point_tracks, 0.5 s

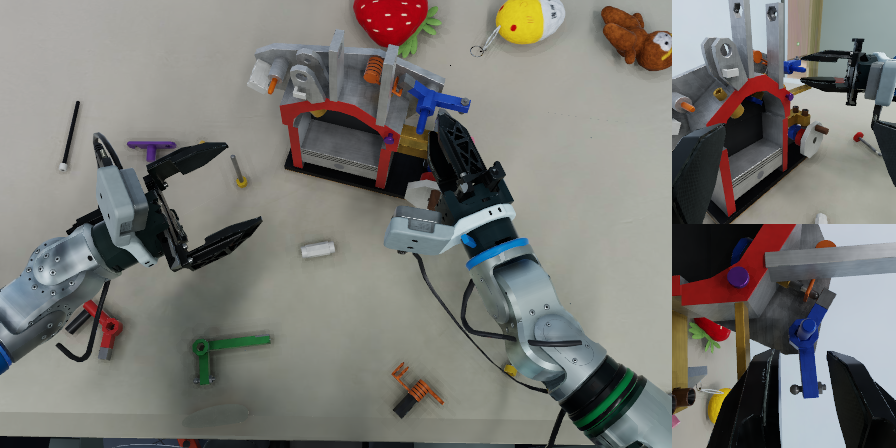R 103 -89 559, -35 -89 30, 5 -34 -94, 28. L -97 -36 532, 89 -45 7, 45 83 -33, 81. Camera 663, 0 -36 -93
0: (492.7, 243.1, 0.523)
1: (435.1, 145.1, 0.581)
2: (446.2, 121.2, 0.536)
10: (116.1, 244.2, 0.524)
11: (254.7, 231.2, 0.515)
12: (212.8, 143.8, 0.549)

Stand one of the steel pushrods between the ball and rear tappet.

0: (498.7, 254.2, 0.519)
1: (440.3, 154.2, 0.577)
2: (452.3, 130.5, 0.531)
10: (116.0, 244.0, 0.524)
11: (254.7, 231.1, 0.516)
12: (212.6, 143.5, 0.549)
